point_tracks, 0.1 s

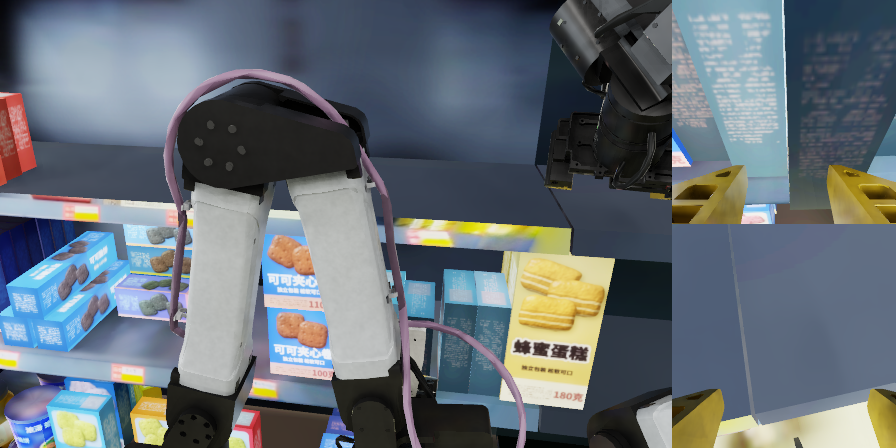R 289 -42 580, 29 33 90, 93 13 -35, 76. L 73 192 683, 18 -14 97, 98 10 -16, 41. Camera 487, 0 -93 -38
0: (634.7, 128.0, 0.472)
1: (563.2, 179.1, 0.597)
2: (664.0, 188.7, 0.564)
10: (387.0, 429.0, 0.566)
11: (420.4, 384.0, 0.678)
12: (371.1, 376.9, 0.688)

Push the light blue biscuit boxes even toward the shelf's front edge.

0: (634.4, 128.1, 0.473)
1: (562.8, 179.2, 0.597)
2: (664.1, 188.8, 0.564)
10: (398.8, 414.4, 0.579)
11: (432.6, 372.5, 0.689)
12: (384.7, 367.0, 0.701)
